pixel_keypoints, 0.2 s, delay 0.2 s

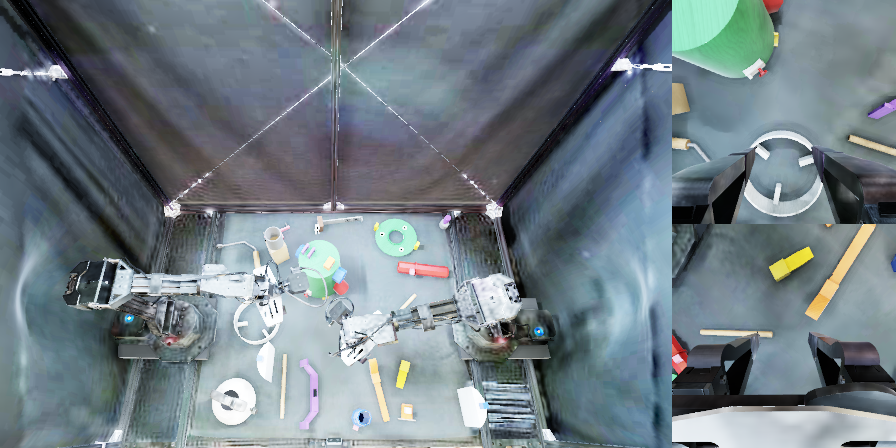R 104 328 1031, 33 40 85, -70 71 -7, 48. L -158 213 1043, 19 34 92, 31 87 -38, 42. Camera 1228, 1 -45 -89

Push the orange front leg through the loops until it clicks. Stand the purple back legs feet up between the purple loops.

R534671584548699556528710553 L438665521457687515455657514
